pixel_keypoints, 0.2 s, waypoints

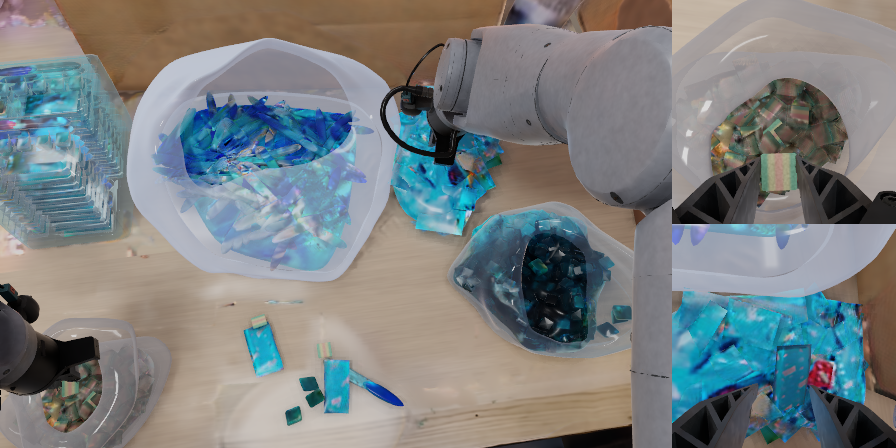R 157 -148 870, 0 1 100, 16 -99 2, 30. L -340 204 726, 1 46 89, 96 -25 12, 20. Camera 843, 0 -47 -88

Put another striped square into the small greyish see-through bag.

R620329500600377500606332500 L198714536254742530228753531
